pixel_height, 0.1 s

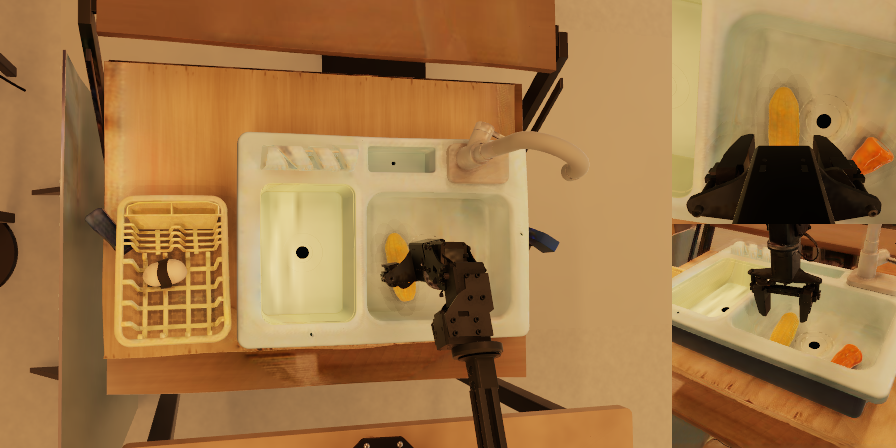R 260 713 -28, 0 100 1, 98 -1 21, 52. Camera 796, 22 97 4, 98 -22 0

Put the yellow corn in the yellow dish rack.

R410268076499499500501
